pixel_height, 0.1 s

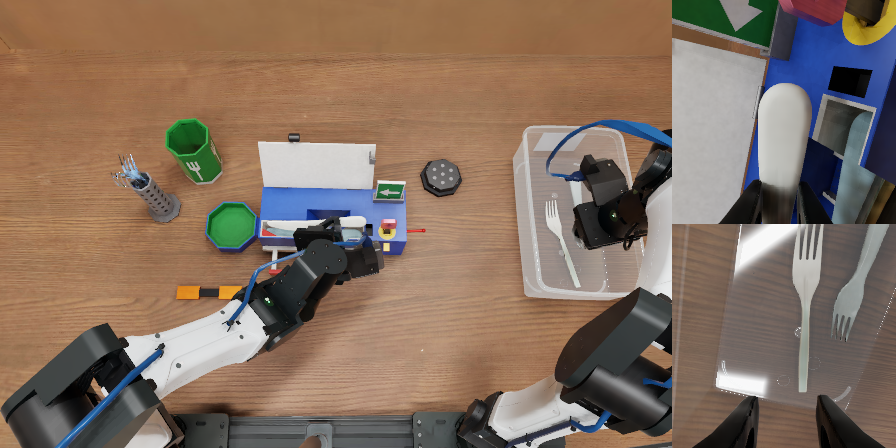R 400 729 256, 1 100 9, 98 -3 21, 29. L -9 753 278, 27 51 82, 18 81 -56, 18. Camera 861, -1 94 35, 100 1 0

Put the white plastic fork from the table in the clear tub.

R576243148514503504501 L329235083495500506493
